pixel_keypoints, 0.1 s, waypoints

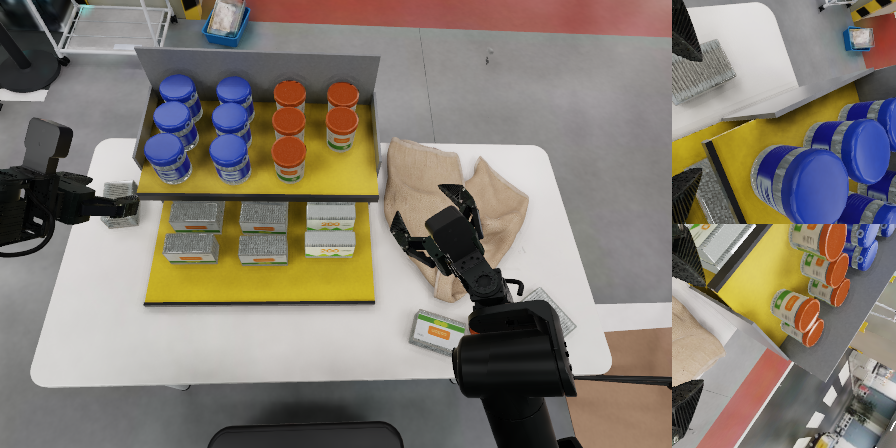R 148 -49 737, -27 -61 75, 83 -54 -14, 84. L -426 -68 787, 12 -20 97, 93 36 -4, 92. Camera 866, 6 -44 -89

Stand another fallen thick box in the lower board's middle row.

R610523501554485501605436500 L240475515310469513258443509
